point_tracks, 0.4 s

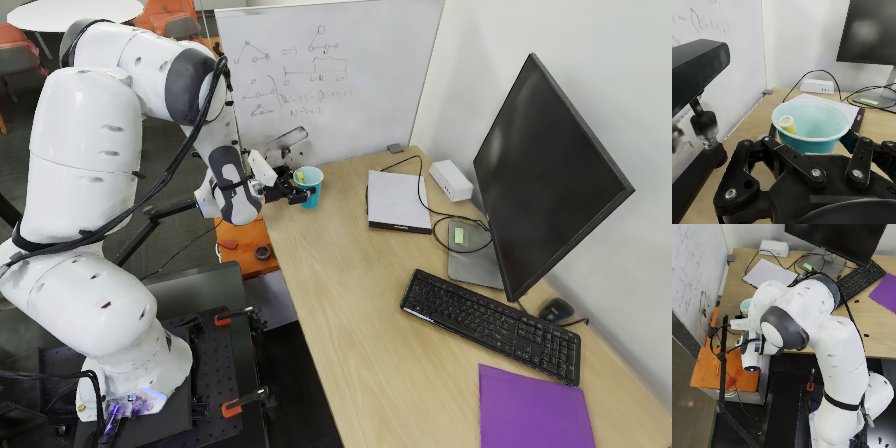R -88 -137 1050, 82 -27 51, 55 64 -54, 88. Camera 821, 4 -67 -74
0: (274.7, 189.4, 0.989)
1: (300.5, 172.3, 1.079)
2: (317.3, 191.3, 1.021)

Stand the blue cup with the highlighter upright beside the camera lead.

0: (273.9, 197.5, 1.031)
1: (297.1, 180.1, 1.125)
2: (314.4, 197.9, 1.068)
